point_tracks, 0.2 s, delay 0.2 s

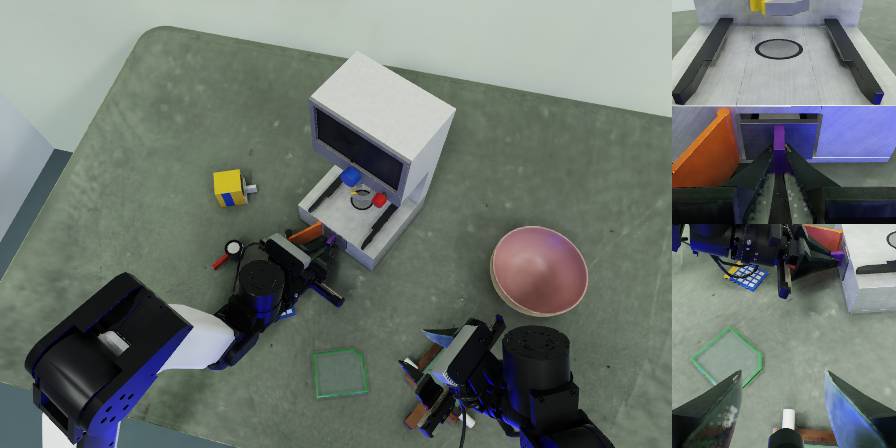R 109 169 641, -59 -15 79, 65 -66 36, 48. L -13 37 819, 58 -52 62, 79 56 -26, 6. Camera 787, -1 -42 -91
0: (495.3, 388.7, 0.546)
1: (402.8, 370.7, 0.629)
2: (433.2, 331.7, 0.653)
10: (282.4, 288.7, 0.744)
11: (334.3, 250.3, 0.816)
12: (322.4, 241.6, 0.822)

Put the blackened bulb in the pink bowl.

0: (427.7, 324.4, 0.586)
1: (363.4, 352.7, 0.669)
2: (373.2, 307.3, 0.697)
10: (252.9, 321.8, 0.719)
11: (307.6, 278.1, 0.792)
12: (298.2, 271.0, 0.797)
